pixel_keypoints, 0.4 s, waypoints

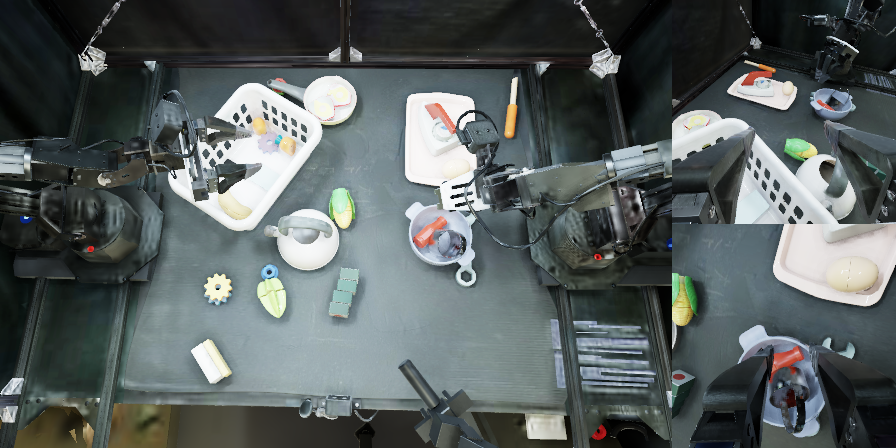R 213 -55 874, -28 -4 96, 94 -19 27, 30. L -140 -121 775, 95 -18 25, 28 85 -44, 61. Camera 925, -1 -32 -95

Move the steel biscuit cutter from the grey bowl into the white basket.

R711542447645525439663529449 L341407500421420500411362500
